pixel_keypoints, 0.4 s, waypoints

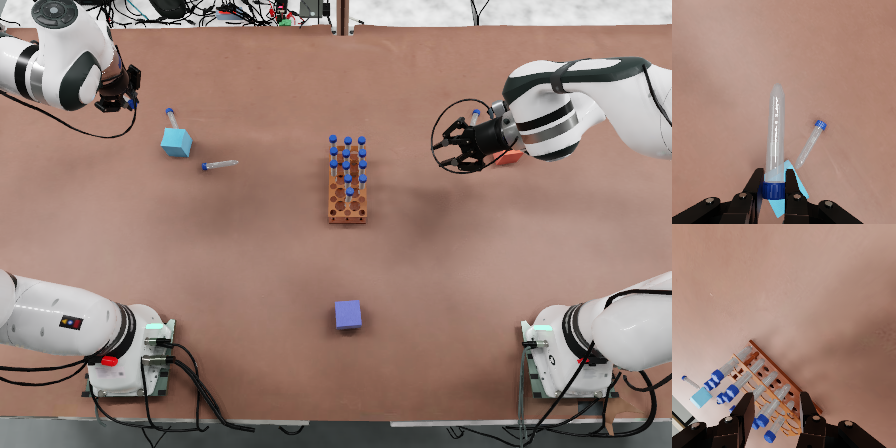R 263 -174 1013, -67 18 72, 49 84 25, 42. L -516 -305 1009, -15 12 98, 57 -80 18, 21. Camera 1045, -1 -35 -94

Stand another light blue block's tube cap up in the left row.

R699365515645378507656396520 L306274442337317444333328447
